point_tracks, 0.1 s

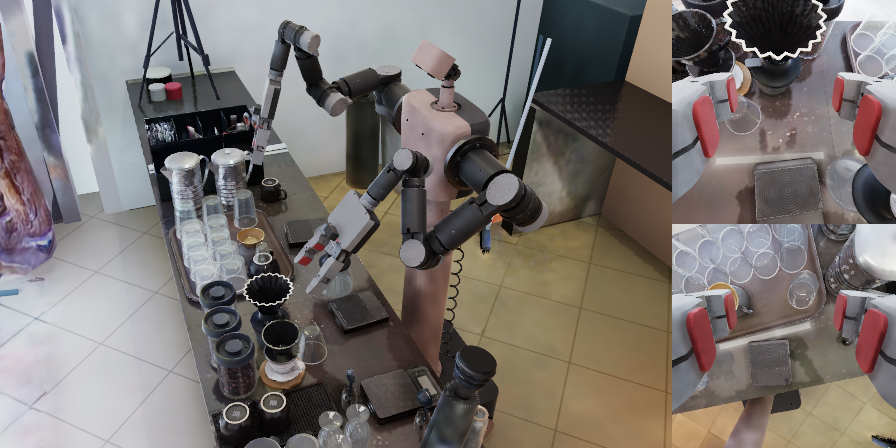R -263 -234 2051, -27 84 47, -7 -50 86, 106. L -79 143 1678, -60 73 31, -28 -56 78, 106. Camera 1266, 0 -83 -56
0: (264.8, 120.4, 1.994)
1: (256.2, 161.4, 1.996)
2: (257.7, 146.2, 2.105)
10: (333.3, 244.8, 1.640)
11: (301.3, 262.5, 1.727)
12: (312.7, 291.7, 1.629)

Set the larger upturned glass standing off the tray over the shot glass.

0: (265.3, 121.1, 1.996)
1: (256.7, 162.1, 1.997)
2: (258.0, 146.8, 2.106)
10: (332.6, 264.1, 1.638)
11: (298.8, 283.0, 1.716)
12: (315.2, 312.6, 1.623)
